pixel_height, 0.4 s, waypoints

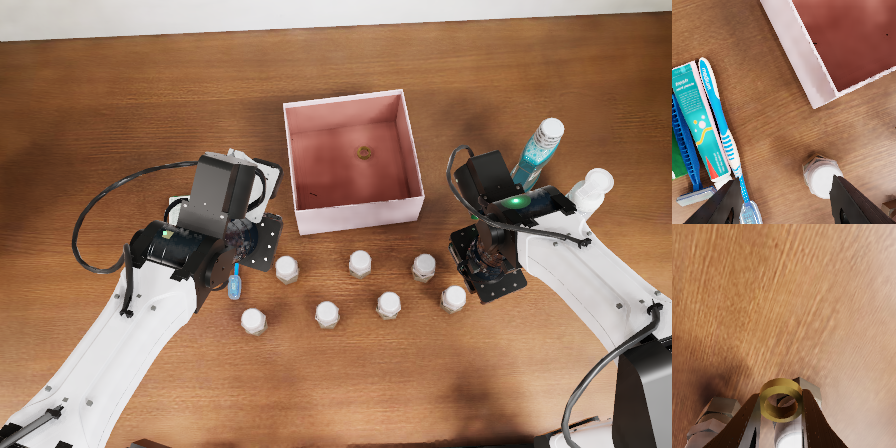R 185 832 253, 0 100 3, 38 3 -92, 19. L -123 756 301, 15 87 47, 95 0 -31, 43. Camera 894, -2 93 37, 100 2 0

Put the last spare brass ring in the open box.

R475247134507461491487 L257227138500500500501
